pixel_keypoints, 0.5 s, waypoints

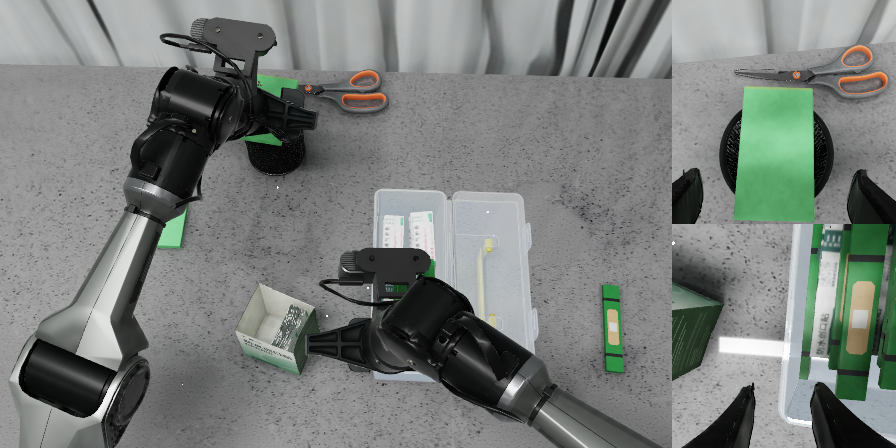R 45 140 796, -13 24 96, 99 1 13, 28. L -94 -146 855, 14 -25 96, 98 16 -11, 75. Camera 859, -2 -45 -89

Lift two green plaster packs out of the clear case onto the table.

R563659540518695528562695529 L394333500459327500386311500
